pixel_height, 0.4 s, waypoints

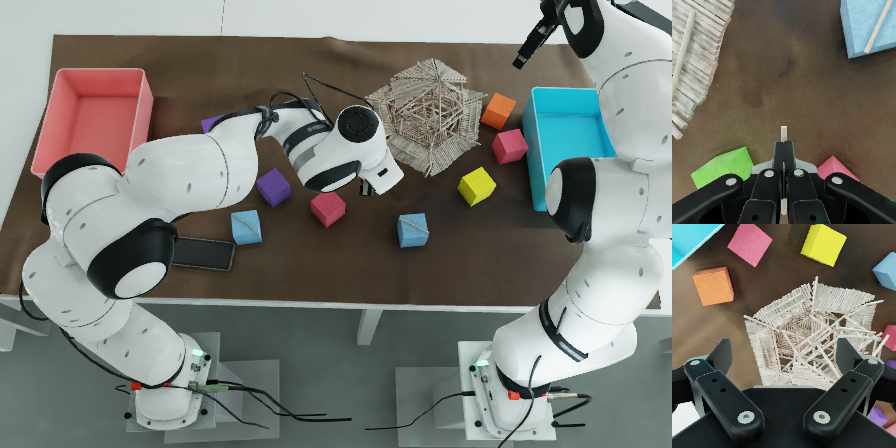R 411 859 760, -22 97 -9, -60 -21 -77, 88. L 88 1052 571, 14 97 22, -14 24 -96, 3. Camera 1197, 1 92 39, 100 -1 0

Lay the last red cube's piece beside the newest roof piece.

R524057338500499501500 L398162174525533497497
